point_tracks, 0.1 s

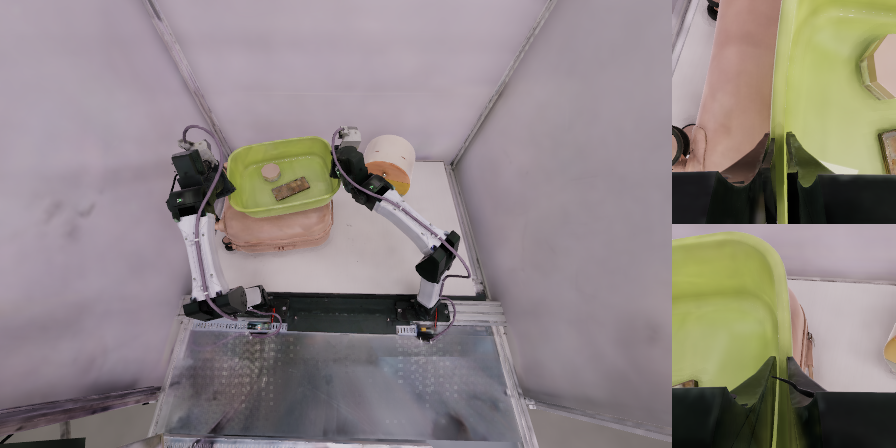R -6 -213 819, -27 -69 67, 95 -10 28, 4. L -340 -129 766, -12 -45 89, 94 -33 -4, 3. Camera 969, 0 -49 -87
0: (344.6, 181.2, 0.738)
1: (330.9, 161.1, 0.816)
2: (337.5, 161.0, 0.823)
10: (216.2, 196.4, 0.660)
11: (231.7, 181.9, 0.766)
12: (225.0, 184.4, 0.767)

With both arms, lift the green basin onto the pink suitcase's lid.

0: (333.3, 176.1, 0.727)
1: (322.4, 153.5, 0.800)
2: (328.3, 153.9, 0.806)
10: (203.8, 185.8, 0.682)
11: (222.8, 171.1, 0.784)
12: (217.1, 172.7, 0.786)
